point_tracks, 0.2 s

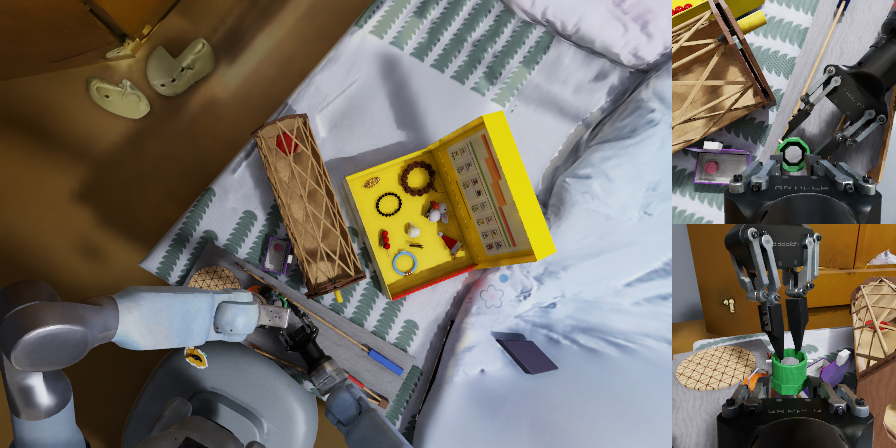R -141 205 1352, -56 -74 38, 80 -59 3, 40. L -145 197 1312, 17 8 98, -16 98 -6, 26. Camera 1460, 0 -5 -100
0: (305.8, 344.5, 1.307)
1: (270.4, 312.5, 1.351)
2: (289.7, 298.2, 1.353)
10: (261.6, 308.1, 1.195)
11: (275.0, 314.0, 1.311)
12: (278.2, 295.4, 1.314)

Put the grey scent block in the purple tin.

0: (305.7, 344.6, 1.307)
1: (276.8, 307.7, 1.352)
2: (283.2, 303.0, 1.352)
10: (261.9, 307.8, 1.206)
11: (275.2, 313.1, 1.323)
12: (278.2, 295.6, 1.325)
